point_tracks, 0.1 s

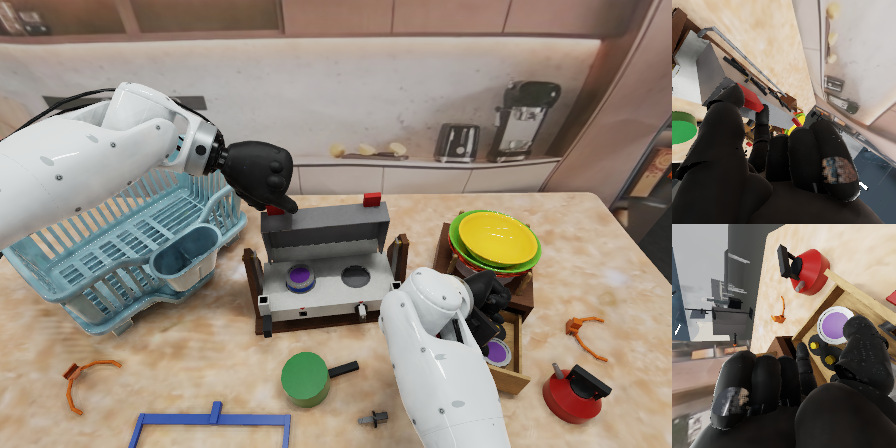R 290 196 640, 50 83 24, -57 53 -63, 62, tips -25 -116 191, -19 -185 191, -10 -140 106, 3 -137 95, 18 -130 87. L -107 -33 634, 0 59 81, 99 -9 7, 27, tips -4 135 182, -4 174 179, -15 141 92, 4 140 85, 17 139 82. Camera 692, -1 -70 -71
0: (473.0, 281.2, 0.611)
1: (507.4, 319.1, 0.666)
2: (494.1, 352.8, 0.614)
3: (-0.025, -0.116, 0.191)
4: (-0.019, -0.185, 0.191)
5: (-0.010, -0.140, 0.106)
6: (0.003, -0.137, 0.095)
7: (0.018, -0.130, 0.087)
10: (263.9, 153.5, 0.538)
11: (288.2, 203.8, 0.636)
12: (261.0, 206.0, 0.633)
13: (-0.004, 0.135, 0.182)
14: (-0.004, 0.174, 0.179)
15: (-0.015, 0.141, 0.092)
16: (0.004, 0.140, 0.085)
17: (0.017, 0.139, 0.082)

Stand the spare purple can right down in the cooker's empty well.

0: (476.7, 281.2, 0.610)
1: (510.8, 319.6, 0.664)
2: (497.1, 352.7, 0.614)
3: (-0.024, -0.116, 0.191)
4: (-0.019, -0.184, 0.191)
10: (263.8, 153.6, 0.537)
11: (280.4, 204.4, 0.635)
12: (268.9, 205.4, 0.634)
13: (-0.005, 0.135, 0.182)
